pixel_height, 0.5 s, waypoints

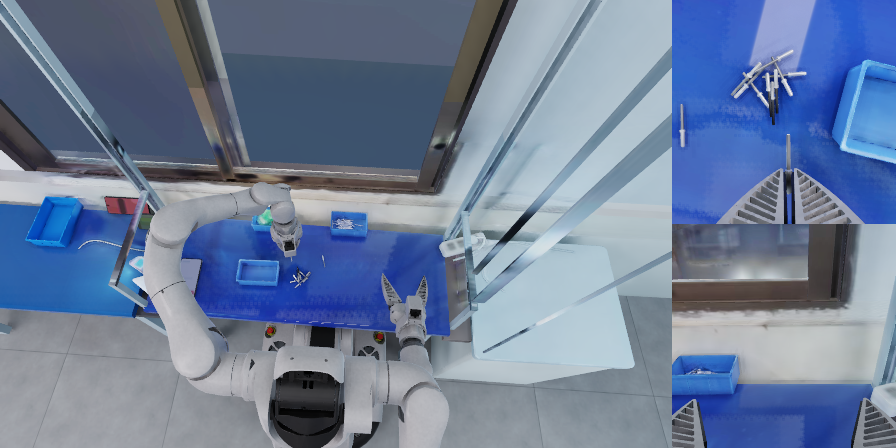R 234 1219 438, 3 39 92, 100 2 -4, 119. L -146 1329 583, -1 100 -1, -98 -1 -21, 4. Camera 1415, 1 89 46, 100 -1 0

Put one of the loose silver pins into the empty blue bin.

L264264089502502499496
